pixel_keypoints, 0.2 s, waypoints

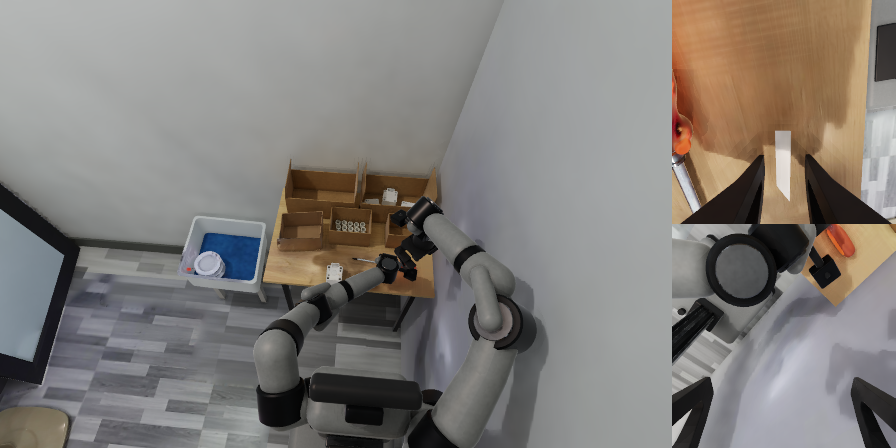R 226 92 1021, -1 55 84, 81 -49 33, 89. L 175 202 1363, -1 53 85, -25 82 -51, 25. Camera 1277, 1 -53 -85

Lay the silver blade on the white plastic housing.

L551560502545587504547574500
